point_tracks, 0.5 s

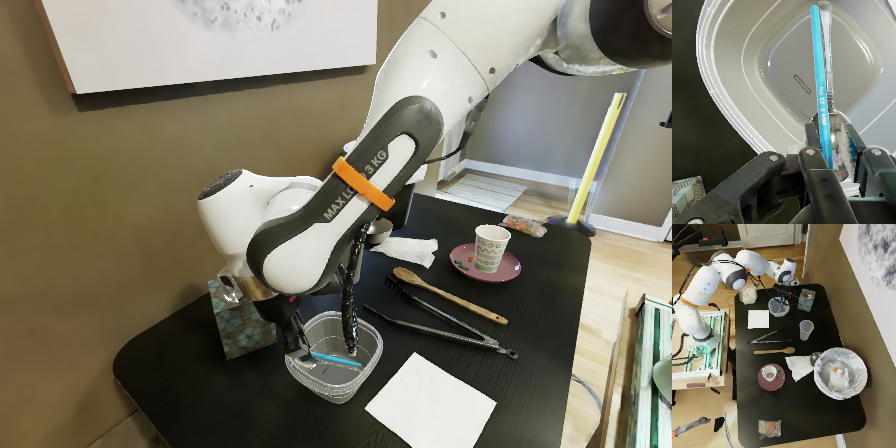R -59 230 594, 27 83 49, 22 45 -87, 20. Camera 566, -3 -88 -47
0: (281.0, 303.4, 0.535)
1: (302.7, 341.2, 0.612)
2: (305.6, 358.4, 0.577)

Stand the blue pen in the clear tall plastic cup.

0: (280.8, 303.3, 0.536)
1: (303.2, 345.1, 0.604)
2: (304.7, 353.7, 0.586)
